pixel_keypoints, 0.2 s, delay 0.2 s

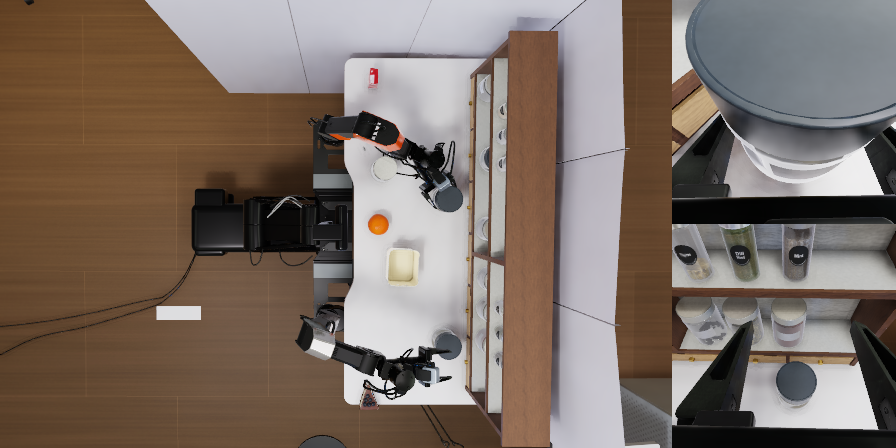R 321 402 1656, 96 0 28, 0 100 2, 68. L 364 -83 1925, 53 75 39, -82 57 0, 84. Camera 2001, 1 3 -100

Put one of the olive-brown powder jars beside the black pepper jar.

R573713500611684500611734500 L588422492600474492619445491
